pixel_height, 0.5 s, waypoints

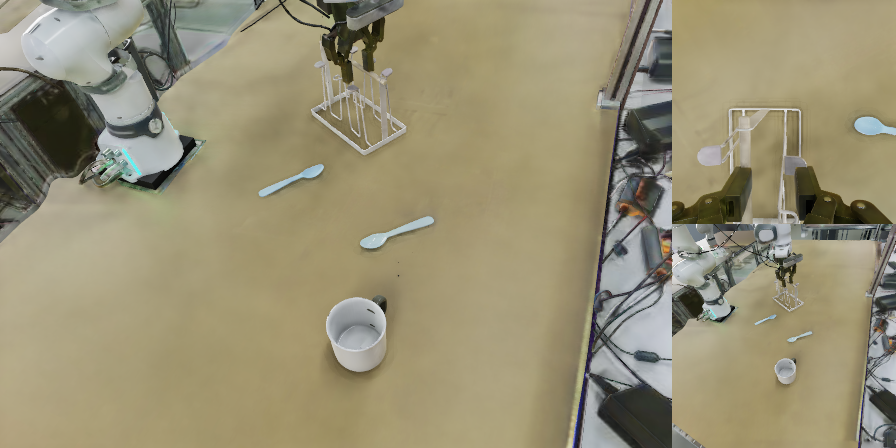R -21 563 915, 1 100 1, -81 2 -59, 37. Camera 750, -9 75 65, 99 12 0

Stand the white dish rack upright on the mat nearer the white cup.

R351051207498502502501
